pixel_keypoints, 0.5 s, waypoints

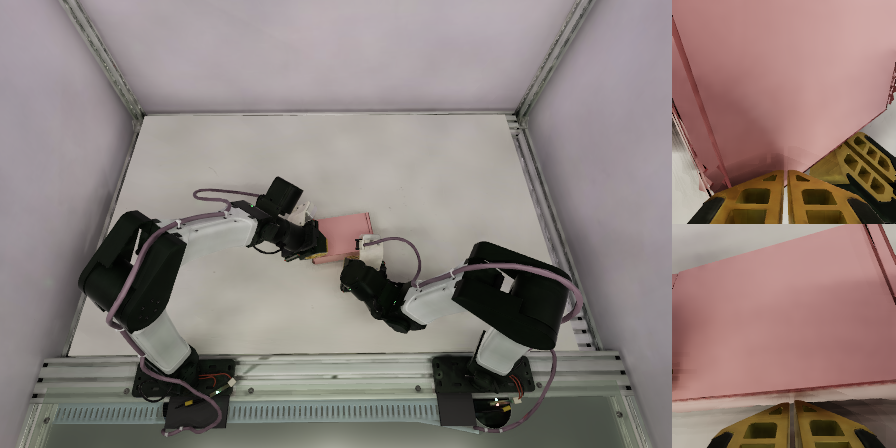R 39 86 902, -28 -40 87, 95 0 31, 0. L -30 64 883, 64 35 68, 76 -35 -54, 0. Camera 852, 0 -49 -87

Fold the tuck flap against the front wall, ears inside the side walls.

R538599473515557477523557477 L450516500491539500484543500
